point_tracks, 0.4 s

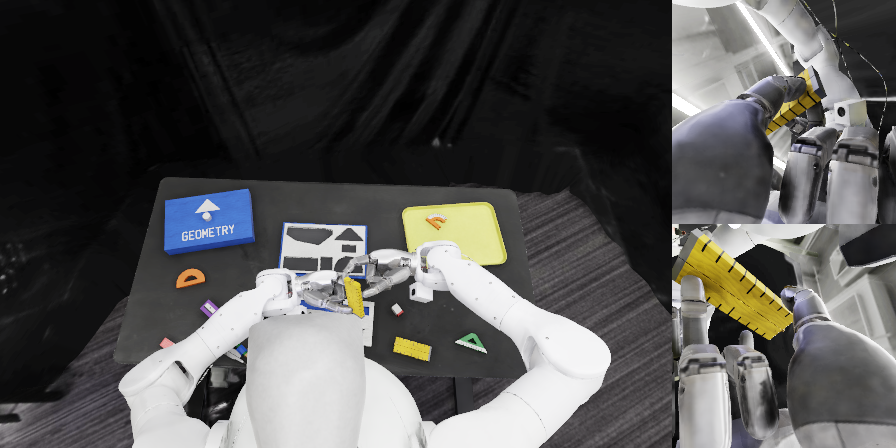R 49 145 899, -69 58 -44, 69 31 -66, 50, tips -50 -67 201, -48 -127 200, -22 -77 99, -3 -78 93, 16 -85 82. L 40 192 928, 70 51 -50, 71 -45 54, 9, tips -43 83 193, -45 99 192, -28 75 100, -8 77 94, 9 86 86. Camera 1154, 0 -43 -90
0: (391.1, 255.6, 0.951)
1: (346.8, 282.1, 0.922)
2: (369.2, 295.2, 0.876)
3: (-0.050, -0.067, 0.201)
4: (-0.048, -0.127, 0.200)
5: (-0.022, -0.077, 0.099)
6: (-0.003, -0.078, 0.093)
7: (0.016, -0.085, 0.082)
10: (318.4, 276.9, 0.988)
11: (357.7, 303.4, 0.936)
12: (349.1, 310.3, 0.920)
13: (-0.043, 0.083, 0.193)
14: (-0.045, 0.099, 0.192)
15: (-0.028, 0.075, 0.100)
16: (-0.008, 0.077, 0.094)
17: (0.009, 0.086, 0.086)

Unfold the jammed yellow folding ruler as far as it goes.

0: (397.0, 252.7, 0.961)
1: (355.4, 279.2, 0.928)
2: (369.1, 288.0, 0.897)
3: (-0.044, -0.080, 0.198)
4: (-0.043, -0.112, 0.197)
10: (318.4, 276.9, 0.988)
11: (356.4, 304.4, 0.934)
12: (350.4, 309.2, 0.923)
